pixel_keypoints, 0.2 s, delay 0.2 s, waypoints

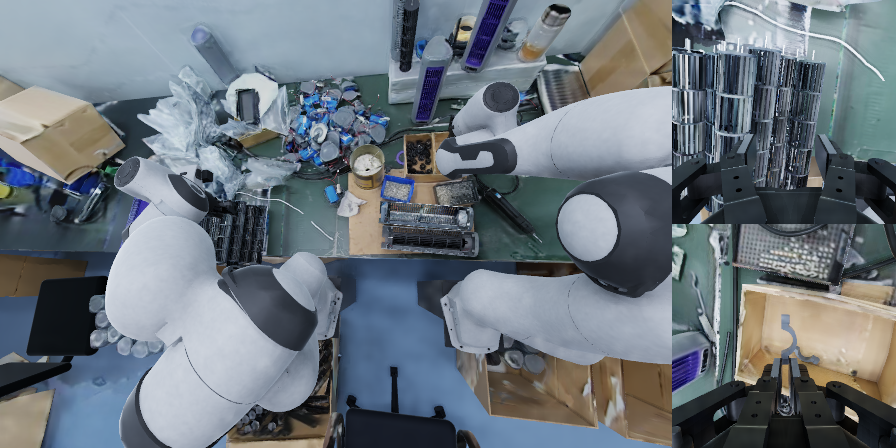R 385 -277 843, 14 -5 99, 16 99 2, 6. L -355 -32 815, 19 22 96, 98 -11 -17, 47. Camera 939, -17 -23 -96

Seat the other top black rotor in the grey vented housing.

R627359501613373501615381500 L351473505389488504367489505
